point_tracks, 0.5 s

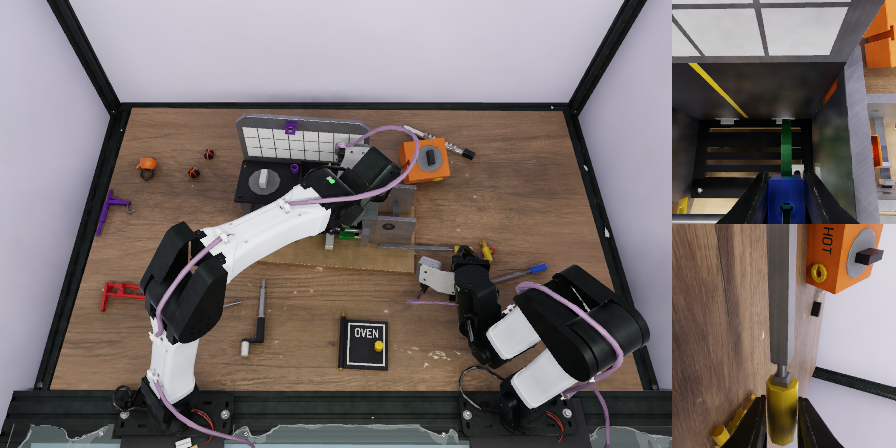R 260 59 1042, 9 -62 78, -3 -79 -62, 14. L 27 -55 985, 5 -16 99, 100 6 -4, 17. Camera 979, 1 -51 -86
0: (470.7, 296.4, 0.948)
1: (462.9, 259.6, 1.052)
2: (465.1, 247.0, 1.031)
10: (348.1, 202.5, 0.866)
11: (359.5, 195.9, 0.984)
12: (340.4, 194.8, 0.985)

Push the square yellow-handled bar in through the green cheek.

0: (470.2, 292.5, 0.942)
1: (462.9, 250.1, 1.037)
2: (464.8, 243.0, 1.024)
10: (348.1, 202.5, 0.866)
11: (355.2, 195.7, 0.984)
12: (344.7, 195.0, 0.985)
